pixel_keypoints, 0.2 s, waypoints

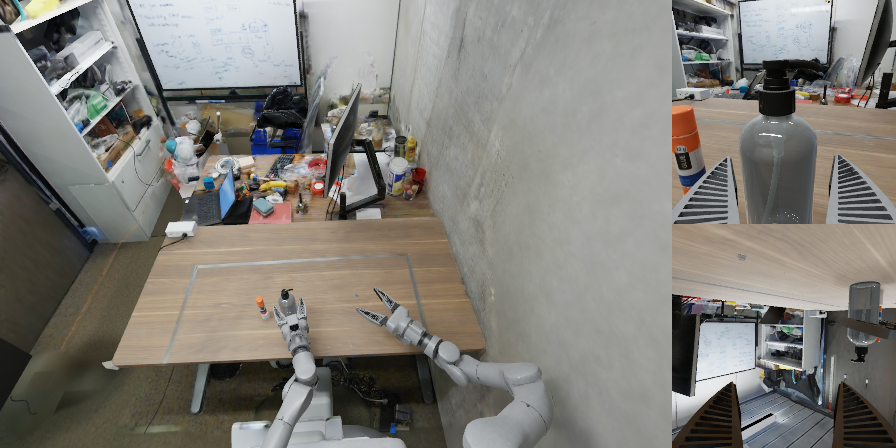R 122 293 1252, -76 -46 47, -65 57 -50, 101. L -196 327 1334, -30 -50 81, 95 -25 20, 101. Camera 1286, -2 -68 -73

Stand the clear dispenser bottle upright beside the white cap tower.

R557641500542595502521631498 L458651500468611501437626499
